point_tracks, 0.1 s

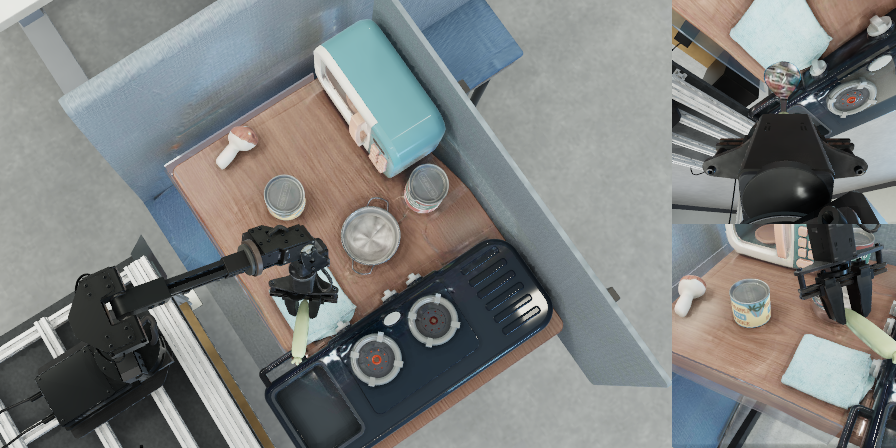R -48 124 1325, -1 62 78, 99 10 -8, 18. Camera 1475, 0 -17 -99
0: (301.7, 259.7, 1.231)
1: (291.0, 306.2, 1.327)
2: (316.4, 309.0, 1.324)

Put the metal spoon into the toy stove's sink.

0: (298.8, 279.1, 1.230)
1: (299.7, 327.3, 1.323)
2: (313.2, 326.7, 1.322)
